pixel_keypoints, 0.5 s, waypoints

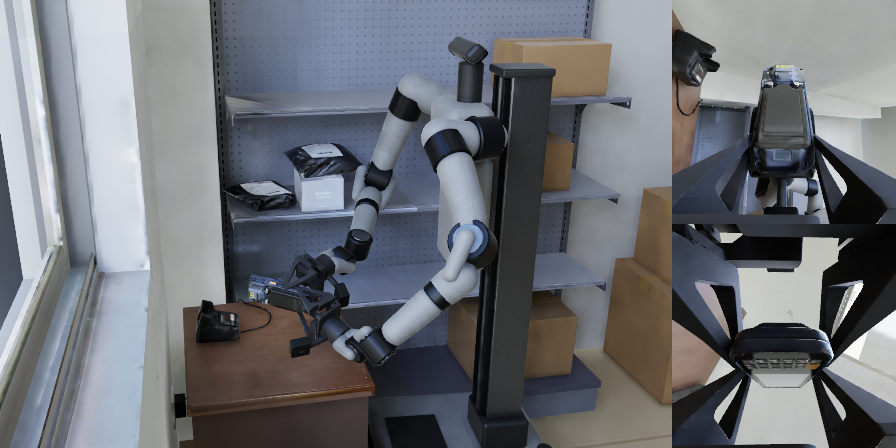R -111 161 1696, -68 49 -55, 8 -69 -72, 69. L -77 174 1687, -69 -56 47, 7 -69 -72, 67. Camera 935, 0 -94 -34

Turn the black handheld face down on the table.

R487563500451627505452583496 L503664500467604509466623491
